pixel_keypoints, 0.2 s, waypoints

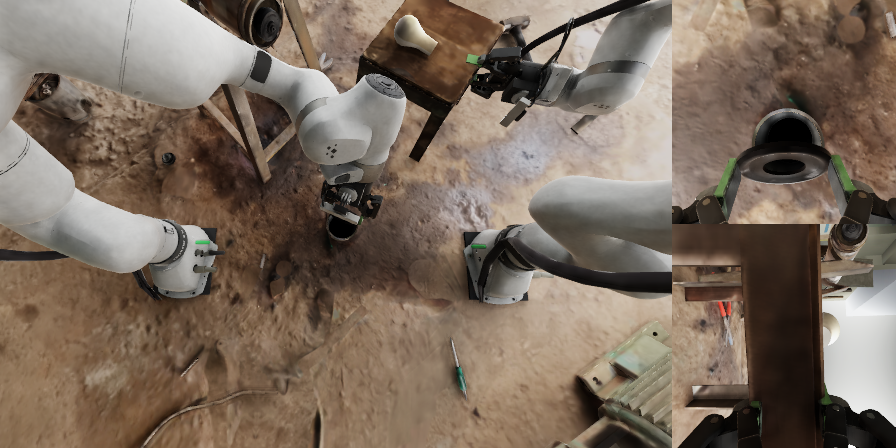R 326 -389 646, -95 -28 12, -6 -23 -97, 44. L 25 -23 676, -15 56 82, -93 -37 8, 79. Camera 809, -1 -20 -98

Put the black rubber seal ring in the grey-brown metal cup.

R678286514628275479632264541 L517438497492476499524493501
